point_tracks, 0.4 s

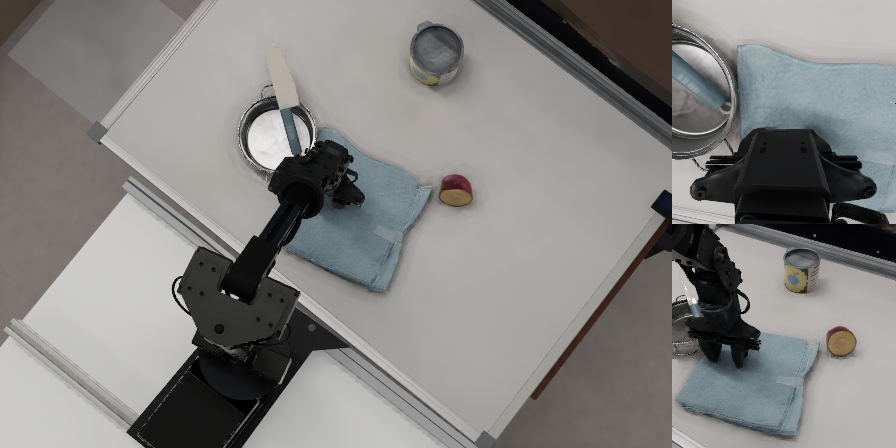R -13 -38 1390, 1 16 99, 92 39 -7, 31. Camera 1387, 0 -16 -99
0: (323.1, 173.5, 1.271)
1: (306.3, 185.0, 1.392)
2: (344.2, 201.0, 1.388)

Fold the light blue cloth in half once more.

0: (330.9, 185.1, 1.271)
1: (313.6, 195.6, 1.391)
2: (351.3, 211.4, 1.388)
